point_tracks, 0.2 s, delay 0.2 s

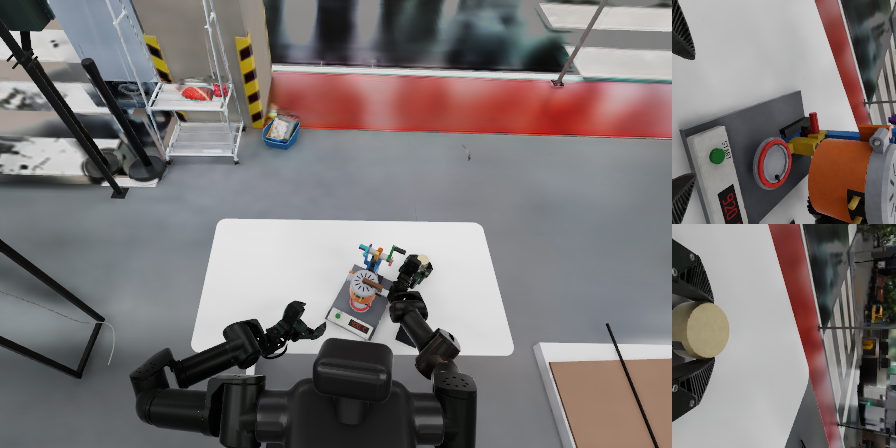R 367 151 1580, 57 -41 72, 79 51 -33, 51. L -66 321 1372, 55 -17 82, 73 57 -37, 96. Camera 1399, 2 -56 -83
0: (411.3, 274.3, 1.494)
1: (416.0, 255.2, 1.591)
2: (430.7, 264.5, 1.568)
10: (297.0, 324.7, 1.274)
11: (329.5, 322.5, 1.350)
12: (306.7, 301.5, 1.393)

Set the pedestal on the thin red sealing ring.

0: (411.7, 272.9, 1.483)
1: (420.7, 256.4, 1.574)
2: (426.9, 260.4, 1.564)
10: (297.0, 324.7, 1.274)
11: (329.4, 322.6, 1.350)
12: (306.7, 301.6, 1.393)
